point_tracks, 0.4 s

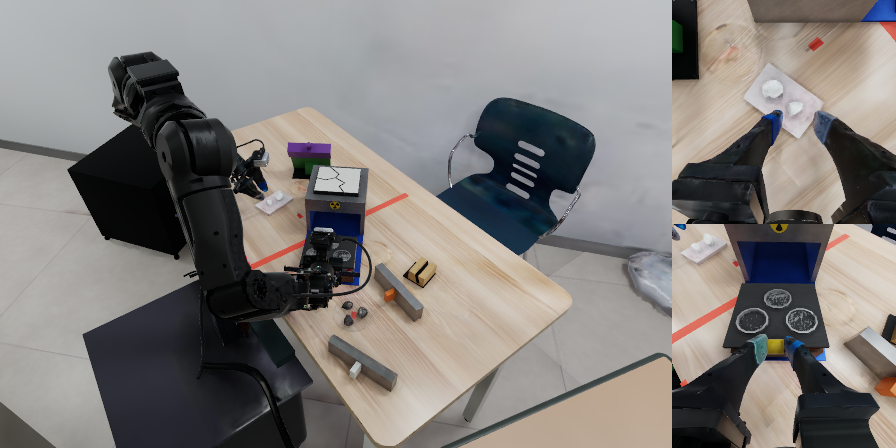R -23 87 1004, 9 -20 98, 99 7 -7, 18. L -213 -89 1235, 59 64 49, -12 67 -73, 33. Camera 825, 0 -73 -68
0: (320.0, 276.5, 0.887)
1: (318.4, 259.8, 1.006)
2: (334.1, 261.0, 1.003)
10: (234.2, 164.6, 1.176)
11: (261.1, 199.4, 1.215)
12: (265.5, 188.1, 1.254)

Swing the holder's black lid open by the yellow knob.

0: (320.8, 251.4, 0.871)
1: (322.6, 238.7, 0.989)
2: (331.1, 239.3, 0.988)
10: (234.3, 164.6, 1.176)
11: (261.0, 199.5, 1.215)
12: (265.5, 188.0, 1.254)
